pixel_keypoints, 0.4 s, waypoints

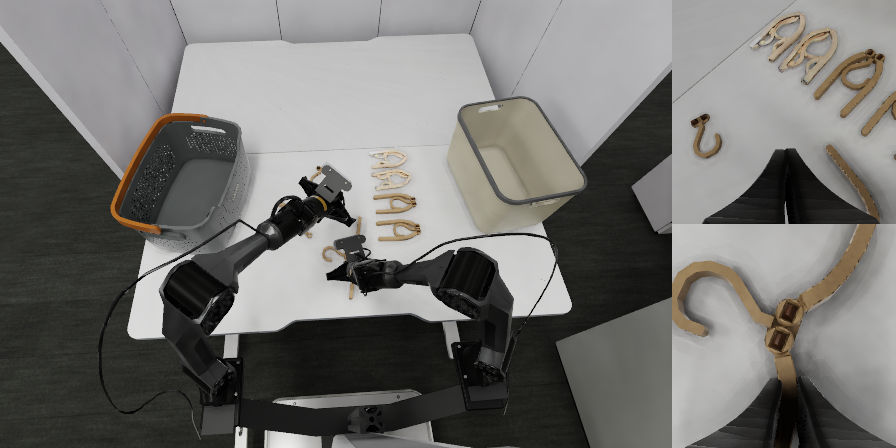R 46 121 1046, -12 3 99, 97 -21 12, 10. L 6 -74 949, 37 -27 89, 75 65 -12, 0. Camera 993, 0 -48 -88

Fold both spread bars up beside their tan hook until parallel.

R524570499512565500519563498 L502461547516464550511456551
